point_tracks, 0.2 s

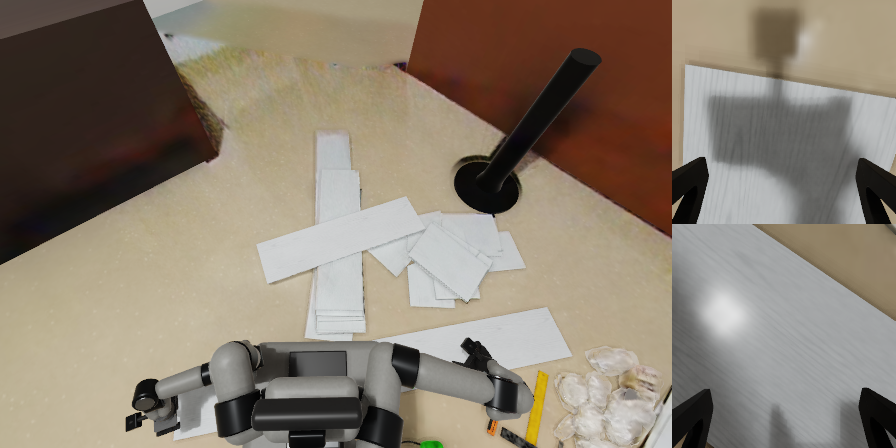R 476 498 1125, -42 7 91, 69 -62 37, 79. L -567 648 1025, -18 53 83, -33 -83 46, 80. Camera 1331, 2 -49 -87
0: (488.8, 366.3, 1.016)
1: (453.8, 365.1, 1.107)
2: (467.8, 344.8, 1.143)
10: (161.8, 410.8, 0.925)
11: (171.5, 395.2, 1.048)
12: (173.7, 427.3, 1.002)

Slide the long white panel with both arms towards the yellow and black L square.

0: (488.8, 365.5, 1.017)
1: (453.7, 364.3, 1.107)
2: (467.9, 343.8, 1.144)
10: (160.4, 411.2, 0.923)
11: (170.2, 395.5, 1.045)
12: (172.2, 427.8, 0.999)
